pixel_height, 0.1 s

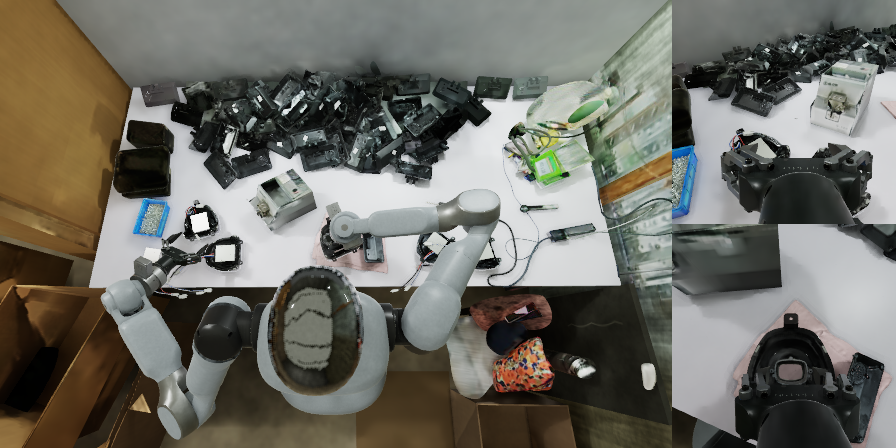R 0 1208 332, -8 98 18, 92 0 39, 61. L -485 1128 308, 33 57 75, 92 1 -40, 102. Camera 1302, 0 95 30, 100 0 0

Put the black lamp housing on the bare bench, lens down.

R336238096500499500459
